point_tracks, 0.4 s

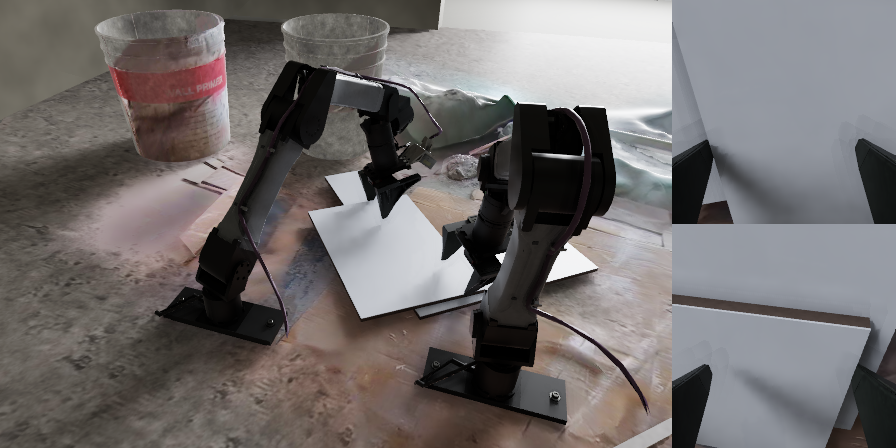R 234 91 932, -3 71 71, 31 68 -67, 87. L 100 -45 1128, 25 84 48, 28 41 -87, 87. Camera 644, 0 -82 -57
0: (474.5, 227.4, 0.848)
1: (446.7, 251.7, 0.968)
2: (473.7, 293.8, 0.897)
10: (367.9, 156.9, 1.070)
11: (388.1, 213.5, 1.082)
12: (371.6, 195.7, 1.175)

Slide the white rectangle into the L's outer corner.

0: (479.2, 225.8, 0.847)
1: (446.0, 247.3, 0.967)
2: (473.8, 290.7, 0.902)
10: (380.0, 162.7, 1.060)
11: (404.0, 218.8, 1.060)
12: (387.6, 203.7, 1.157)
